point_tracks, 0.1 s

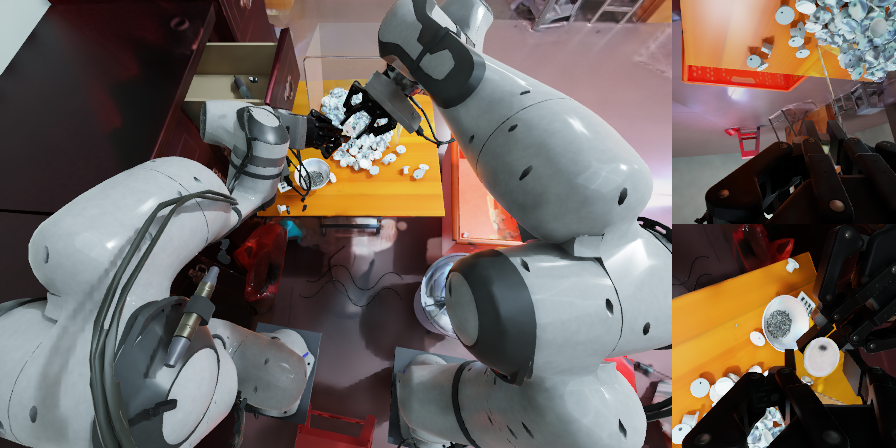R 40 -240 727, -57 36 74, -76 -58 -30, 48. L 20 -226 748, 77 -12 63, -35 -90 26, 16. Camera 845, -7 -38 -92
0: (385.3, 95.1, 0.638)
1: (361.7, 137.2, 0.737)
2: (341.7, 118.8, 0.716)
10: (304.7, 132.3, 0.672)
11: (341.1, 130.3, 0.752)
12: (346.1, 141.9, 0.743)

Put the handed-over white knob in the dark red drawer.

0: (393.6, 88.8, 0.624)
1: (369.4, 132.6, 0.724)
2: (348.5, 113.6, 0.703)
10: (297.7, 131.3, 0.659)
11: (336.6, 132.1, 0.738)
12: (339.4, 138.6, 0.733)
